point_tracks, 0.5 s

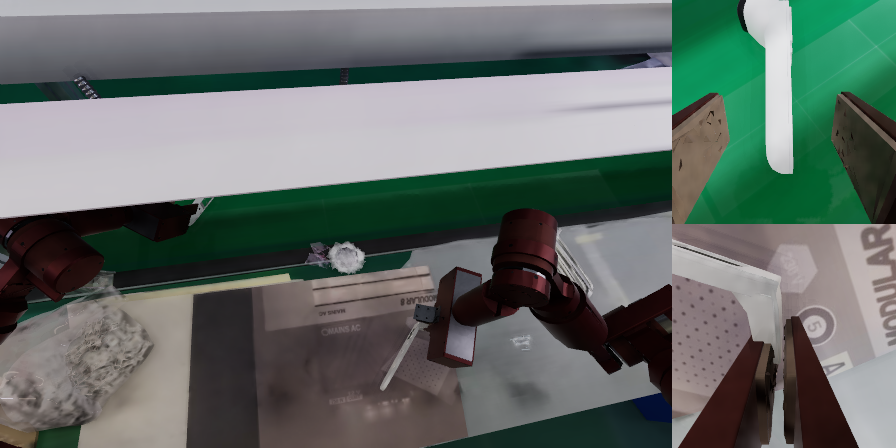R 183 196 608, -8 44 89, 30 -85 44, 2. L -321 -41 664, 21 -17 96, 90 42 -13, 45. Base. Head -10 64. Camera 655, 8 -44 -89
0: (458.4, 315.5, 0.501)
1: (431.1, 332.9, 0.603)
2: (433.0, 321.3, 0.613)
10: (134.2, 211.8, 0.549)
11: (194.8, 210.6, 0.660)
12: (168.5, 197.8, 0.668)
base: (0.000, 0.000, 0.000)
head: (-0.176, 1.117)

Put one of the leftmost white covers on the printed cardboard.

0: (454.4, 317.2, 0.514)
1: (426.7, 342.1, 0.609)
2: (431.4, 315.0, 0.633)
10: (134.2, 211.7, 0.548)
11: (194.7, 210.5, 0.660)
12: (168.6, 197.8, 0.668)
